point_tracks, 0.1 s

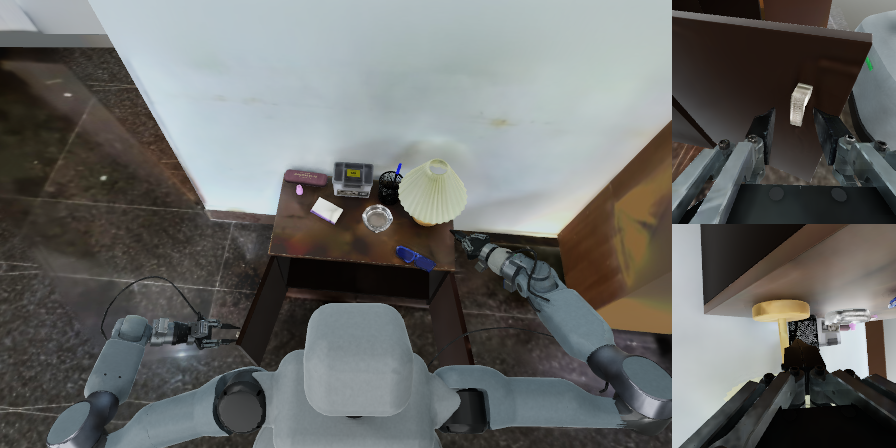R 365 24 1294, -58 -45 68, -77 56 -29, 0. L -309 343 1281, 89 13 43, 10 88 -47, 36. Camera 1207, -1 -49 -87
0: (483.5, 250.3, 1.213)
1: (454.1, 229.7, 1.297)
2: (449.8, 233.3, 1.291)
10: (196.7, 333.6, 1.230)
11: (236.6, 343.3, 1.268)
12: (236.9, 325.3, 1.294)

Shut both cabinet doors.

0: (487.0, 260.0, 1.202)
1: (456.6, 240.2, 1.288)
2: (452.3, 243.9, 1.282)
10: (196.7, 333.6, 1.230)
11: (236.6, 343.4, 1.268)
12: (236.9, 325.2, 1.294)
